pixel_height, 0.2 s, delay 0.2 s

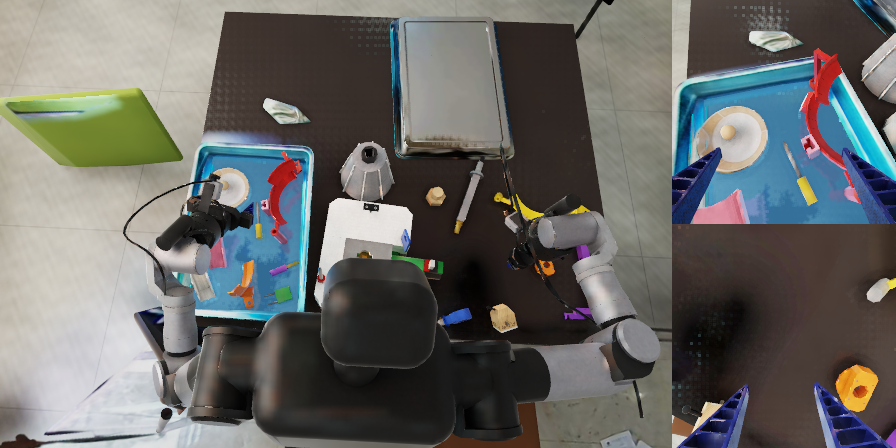R 481 1220 359, -10 99 11, 85 3 52, 56. L -280 1122 496, 25 58 78, 95 -1 -30, 103. Camera 1341, -1 94 35, 100 1 0

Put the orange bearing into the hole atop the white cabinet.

R539261110506521499499
